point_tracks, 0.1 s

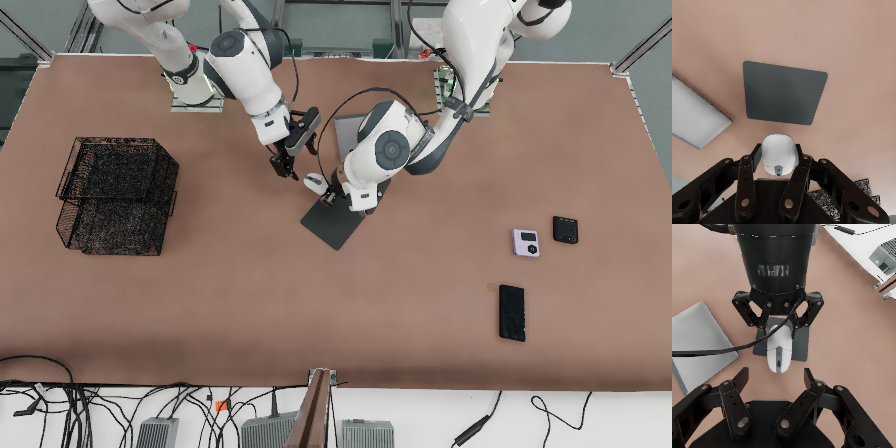R -85 -159 813, 33 48 82, -52 81 -27, 88. L -18 -101 852, -34 10 93, -51 81 -27, 57. Camera 931, 0 -32 -95
0: (285.4, 135.5, 0.715)
1: (316.0, 152.3, 0.827)
2: (294.8, 181.8, 0.799)
10: (345.1, 179.4, 0.740)
11: (322.9, 199.7, 0.841)
12: (336.5, 179.1, 0.862)

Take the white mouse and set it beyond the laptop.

0: (287.1, 138.4, 0.722)
1: (317.2, 154.8, 0.835)
2: (296.2, 184.0, 0.806)
10: (345.1, 179.3, 0.740)
11: (326.5, 194.1, 0.847)
12: (333.1, 184.2, 0.857)
